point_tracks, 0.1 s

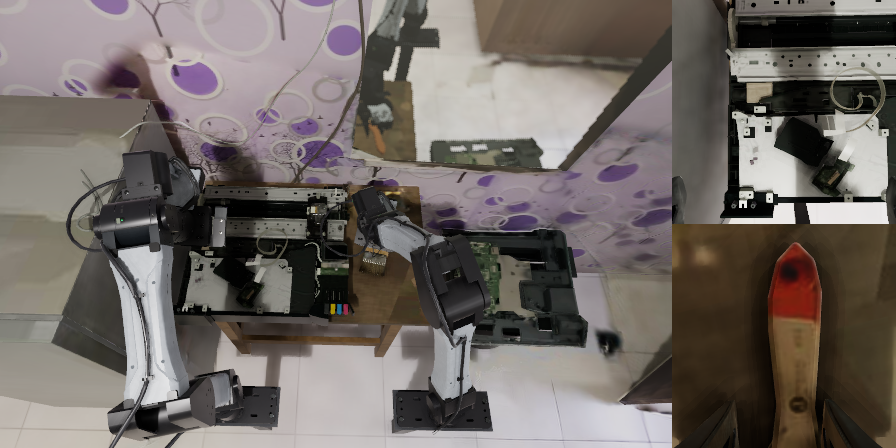R 109 35 1105, 9 10 99, 97 22 -11, 42. L -260 3 761, -2 2 100, 100 4 2, 98. Camera 994, 2 -49 -87
0: (377.1, 233.9, 0.986)
1: (365.3, 234.6, 1.108)
2: (388.2, 239.7, 1.101)
10: (169.7, 224.6, 0.641)
11: (226.9, 227.0, 0.762)
12: (162.4, 224.5, 0.760)

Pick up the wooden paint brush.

0: (378.3, 234.5, 0.989)
1: (366.4, 235.6, 1.111)
2: (389.2, 240.8, 1.105)
10: (169.7, 224.6, 0.641)
11: (226.9, 227.0, 0.762)
12: (162.4, 224.4, 0.760)
